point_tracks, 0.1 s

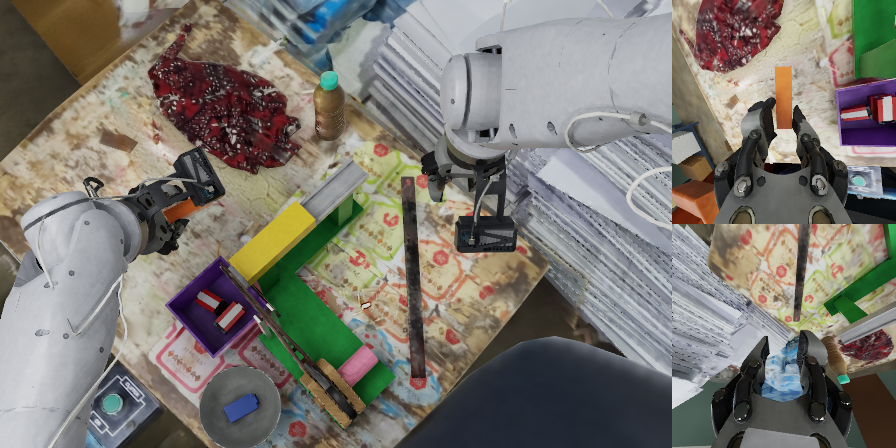R 157 -53 879, 0 32 95, -100 2 -1, 38. L -228 -14 932, 20 -16 97, 49 87 4, 20. Camera 998, 0 -32 -95
0: (471.3, 145.4, 0.766)
1: (475.4, 184.1, 0.880)
2: (431.8, 184.8, 0.879)
10: (133.2, 227.9, 0.816)
11: (182.2, 226.4, 0.933)
12: (168.0, 201.6, 0.931)

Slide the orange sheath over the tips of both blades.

0: (471.3, 145.4, 0.766)
1: (475.5, 184.1, 0.880)
2: (431.7, 184.8, 0.879)
10: (131.1, 222.9, 0.799)
11: (176.7, 219.2, 0.916)
12: (171.7, 205.7, 0.915)
